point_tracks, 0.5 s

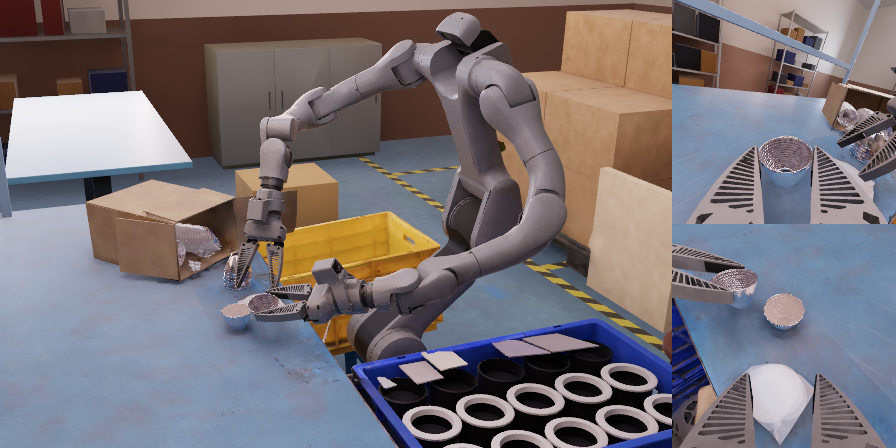R -197 150 1925, -14 98 -16, -96 -9 25, 83. L -156 183 1759, -92 13 37, 25 -55 80, 71. Camera 857, 0 -94 -34
0: (263.8, 237.3, 1.944)
1: (276.1, 287.2, 1.912)
2: (236.9, 282.5, 1.937)
10: (315.2, 300.1, 1.715)
11: (273.2, 292.4, 1.796)
12: (260.3, 317.8, 1.723)

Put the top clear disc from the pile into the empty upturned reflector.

0: (264.2, 237.4, 1.943)
1: (276.8, 287.4, 1.910)
2: (237.3, 282.7, 1.936)
10: (316.3, 307.4, 1.721)
11: (273.6, 304.3, 1.799)
12: (260.9, 323.0, 1.724)
